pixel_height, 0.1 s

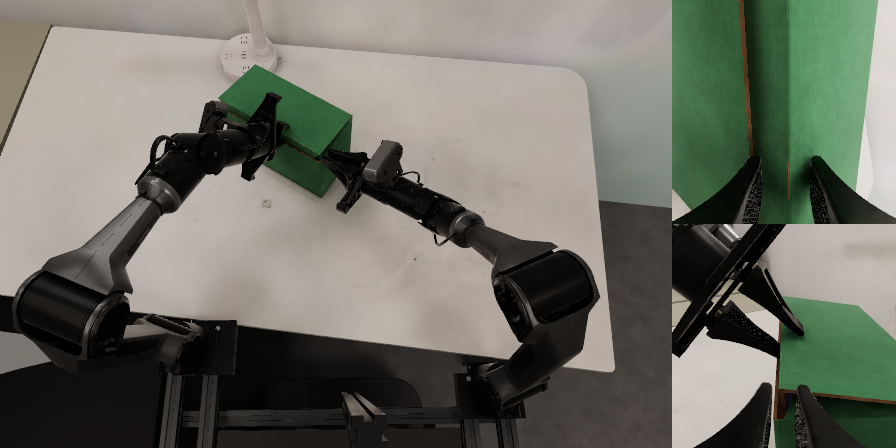R -6 680 376, -85 6 53, 53 10 84, 12. L -108 687 436, 37 70 61, 38 -72 59, 24. Camera 878, 0 94 34, 100 0 0

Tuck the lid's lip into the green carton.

R337160205501500501499 L278136184496500502507
